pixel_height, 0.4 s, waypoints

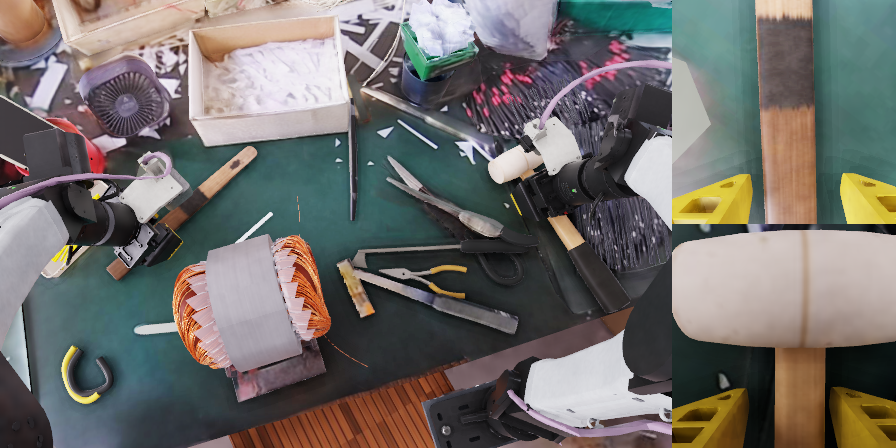R 305 675 278, -18 95 26, 87 3 49, 42. L -262 679 220, 26 93 25, 71 -1 -70, 45. Camera 699, 0 95 32, 100 0 0

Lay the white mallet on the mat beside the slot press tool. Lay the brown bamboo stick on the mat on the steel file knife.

R537189024501501499499 L161229016500498500499
